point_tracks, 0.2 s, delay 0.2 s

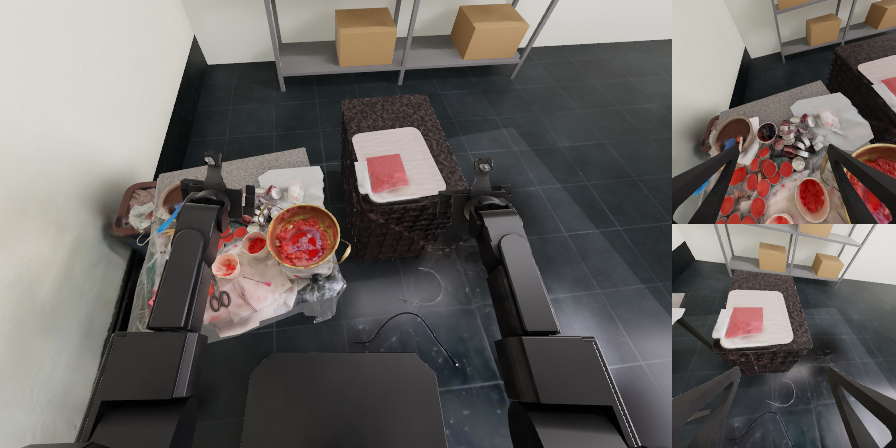R 302 -73 642, 8 -45 89, 99 -7 -13, 99. L -255 -85 635, -10 -46 88, 98 8 16, 99. Base. Camera 730, 0 -50 -87
0: (484.2, 214.5, 0.535)
1: (437.7, 195.5, 0.650)
2: (490.6, 191.1, 0.634)
10: (211.5, 208.9, 0.529)
11: (253.3, 190.3, 0.644)
12: (199.9, 184.9, 0.626)
base: (0.000, 0.000, 0.000)

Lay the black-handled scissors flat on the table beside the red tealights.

0: (484.2, 214.5, 0.535)
1: (437.7, 195.4, 0.650)
2: (490.6, 191.0, 0.634)
base: (0.019, -0.005, -0.008)
